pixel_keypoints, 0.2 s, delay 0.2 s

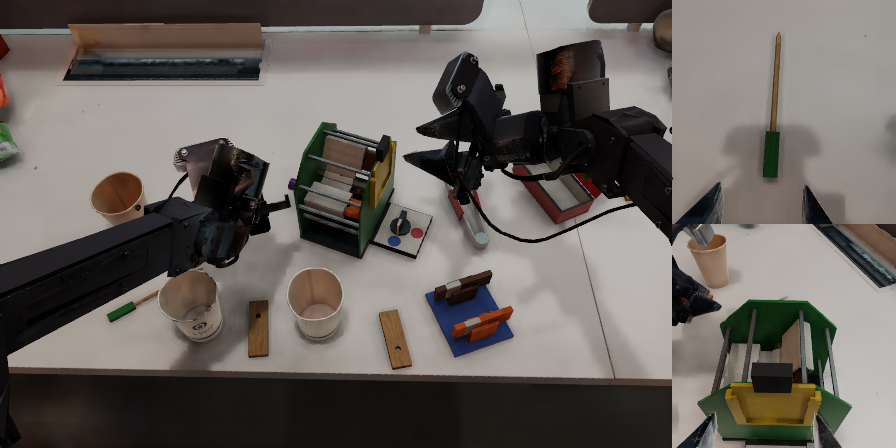R 103 -95 687, -81 -2 58, 39 -76 52, 45. L -154 -14 787, -17 -13 98, 96 -24 13, 37. Camera 711, -4 -57 -82

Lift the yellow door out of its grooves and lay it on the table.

R683374500574414498593355502 L387504517412476514370492515
